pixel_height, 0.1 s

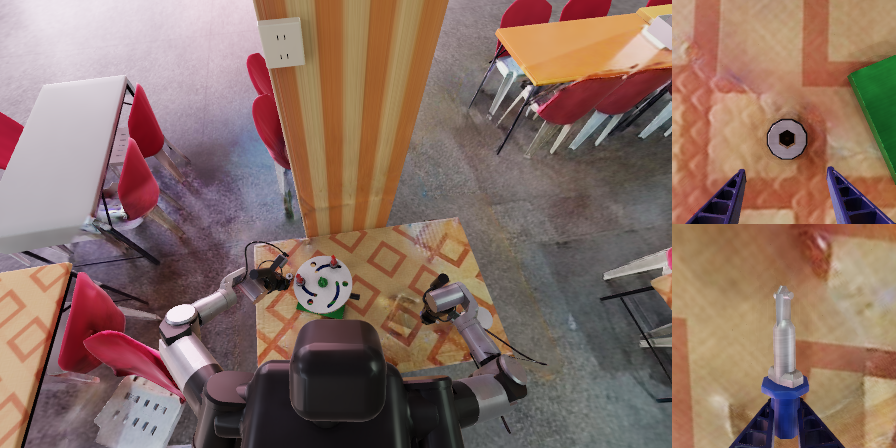R 332 1257 268, 3 100 -1, -48 1 -88, 15. L -246 1257 424, 28 86 42, 83 0 -56, 54. Camera 1314, -2 88 48, 100 2 0

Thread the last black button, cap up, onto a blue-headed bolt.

R424314057500500500485 L285278048500502500501
